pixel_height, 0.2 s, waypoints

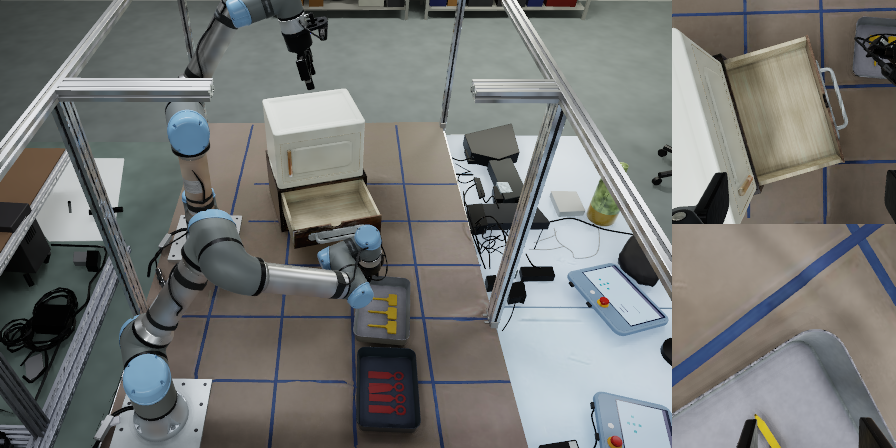R 119 1412 1249, 9 95 29, 57 -29 77, 58. L -71 798 1494, 26 97 0, -1 0 -100, 87. Camera 1490, 0 68 74, 100 0 0

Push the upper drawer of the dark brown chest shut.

R355261117523532531499 L312082692500500500501
